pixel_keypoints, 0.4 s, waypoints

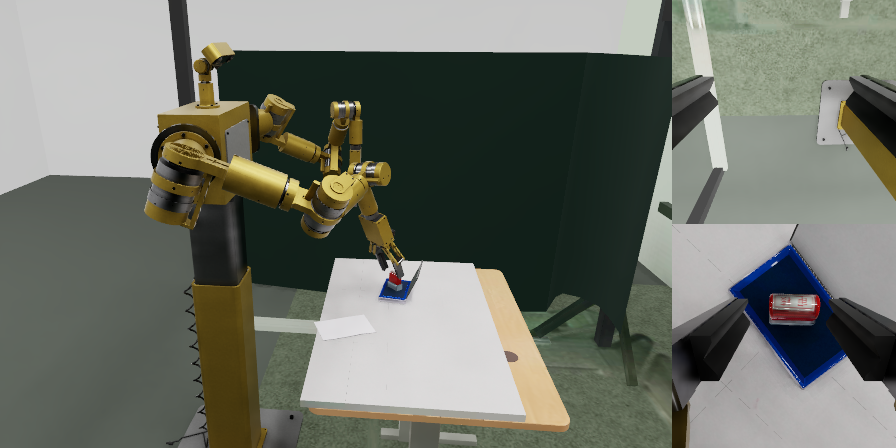R 179 149 1631, 33 77 55, 61 27 -75, 59. L 76 -79 2073, 0 95 31, -10 31 -95, 91. Camera 774, 0 -94 -34

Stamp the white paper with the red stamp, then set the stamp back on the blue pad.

R543519490543553498567570483 L519427500
